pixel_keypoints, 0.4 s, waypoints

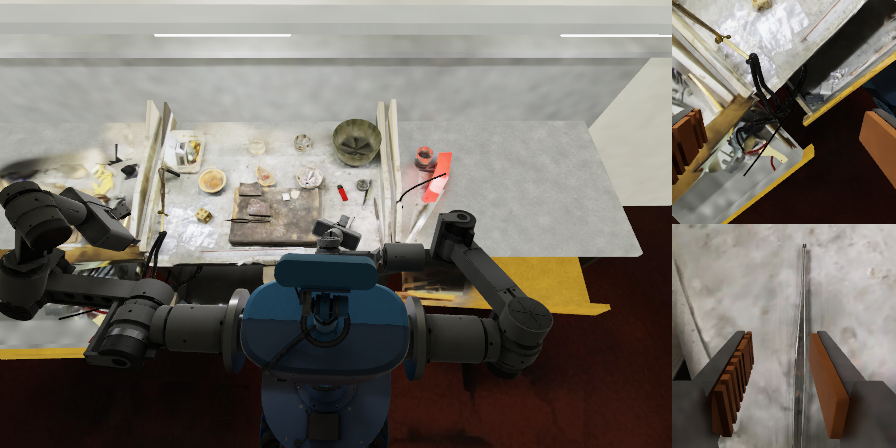R 18 21 1215, 13 -8 99, 92 38 -9, 26. L -499 14 887, 2 20 98, 72 68 -15, 68. Camera 1140, 2 -47 -88

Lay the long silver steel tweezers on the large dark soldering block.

R501521498501512498511518498 L258493500302528500279490500
